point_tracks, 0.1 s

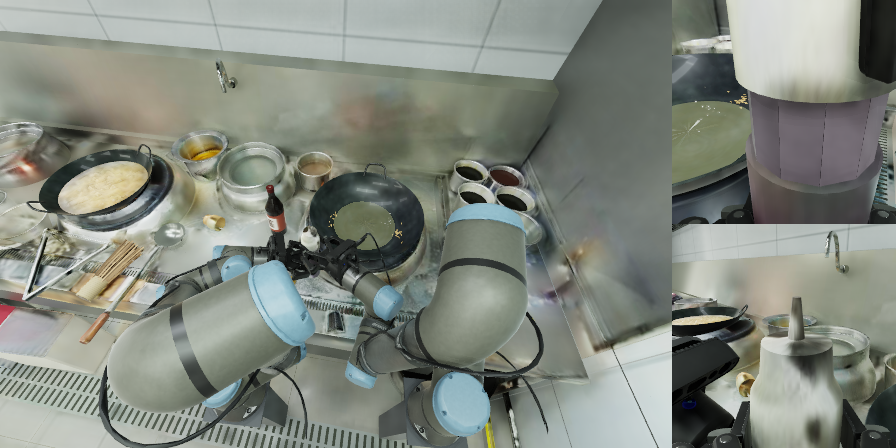R -78 54 837, -68 -48 56, 73 -52 44, 57. L -62 121 924, 91 7 41, 22 76 -61, 54. Camera 1011, 2 -63 -77
0: (337.0, 264.0, 0.770)
1: (300.2, 248.8, 0.820)
2: (319.7, 235.0, 0.854)
10: (282.2, 259.3, 0.874)
11: (319.6, 269.5, 0.901)
12: (315.7, 250.9, 0.946)

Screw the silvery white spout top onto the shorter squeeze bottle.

0: (336.9, 267.1, 0.783)
1: (306.0, 248.3, 0.842)
2: (315.0, 241.9, 0.858)
10: (282.2, 259.4, 0.874)
11: (318.5, 264.4, 0.913)
12: (316.7, 255.6, 0.934)
